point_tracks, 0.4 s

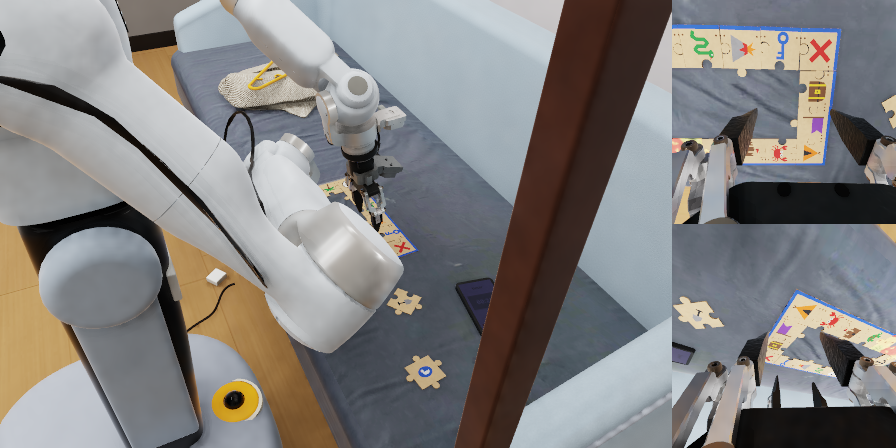R -5 60 1087, 30 45 84, -78 -40 49, 52. L 67 -10 1172, 13 72 68, 43 58 -70, 72. Camera 823, -1 -77 -64
0: (313.2, 227.0, 0.986)
1: (348.1, 262.7, 1.070)
2: (319.5, 247.1, 1.105)
10: (362.8, 174.3, 1.090)
11: (379.0, 232.3, 1.140)
12: (358.2, 207.0, 1.204)

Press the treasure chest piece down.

0: (317.1, 211.3, 0.938)
1: (364.0, 254.3, 1.011)
2: (314.6, 228.1, 1.068)
10: (351.3, 133.0, 1.097)
11: (368.0, 196.7, 1.136)
12: (342.2, 167.4, 1.217)
